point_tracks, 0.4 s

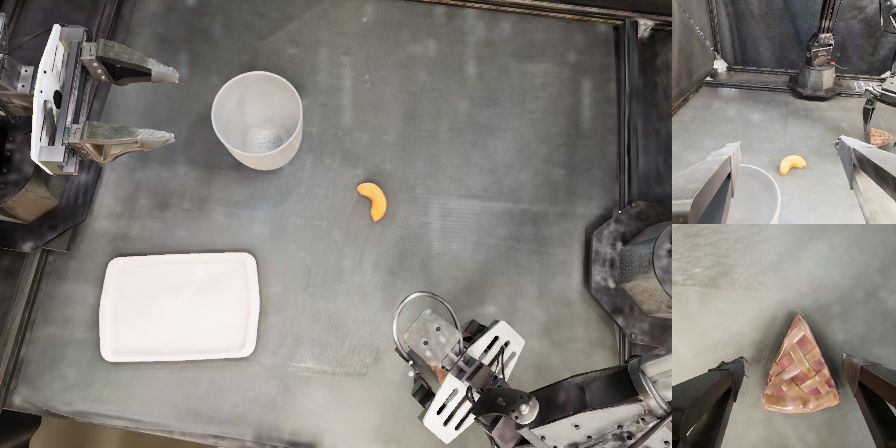R 140 182 648, -24 0 97, 66 -73 16, 64. L -176 -123 492, 100 2 6, 0 95 -31, 65. Camera 698, 0 -24 -97
0: (487.6, 387.4, 0.532)
1: (419.7, 382.1, 0.642)
2: (458.5, 334.0, 0.655)
10: (44.4, 99.9, 0.484)
11: (160.0, 141.5, 0.479)
12: (169.4, 69.3, 0.504)

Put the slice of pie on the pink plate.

0: (486.9, 383.6, 0.536)
1: (420.0, 378.2, 0.646)
2: (459.2, 330.9, 0.659)
10: (44.4, 99.9, 0.484)
11: (160.0, 141.4, 0.478)
12: (169.4, 69.3, 0.504)
